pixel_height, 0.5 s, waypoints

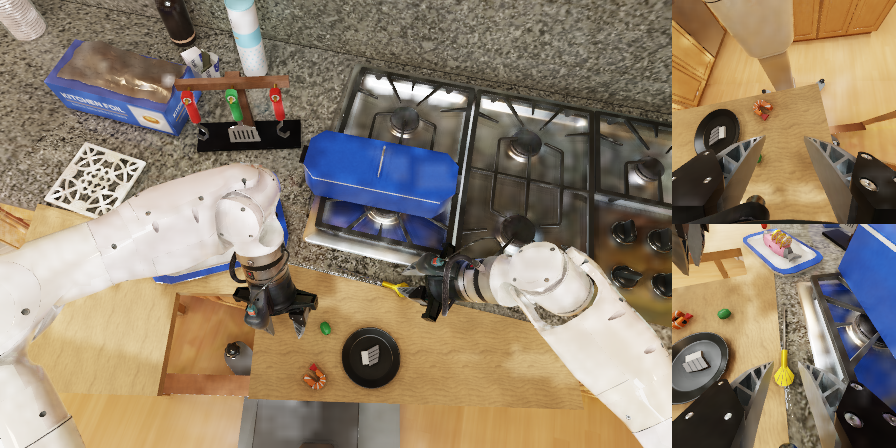R 138 791 216, -58 79 21, 34 0 94, 33. L -92 773 123, 10 87 -48, -97 19 15, 49. Camera 849, 0 92 40, 100 0 0

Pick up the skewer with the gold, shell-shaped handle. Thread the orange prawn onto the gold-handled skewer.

R406283058500500500499 L319366070514559517501
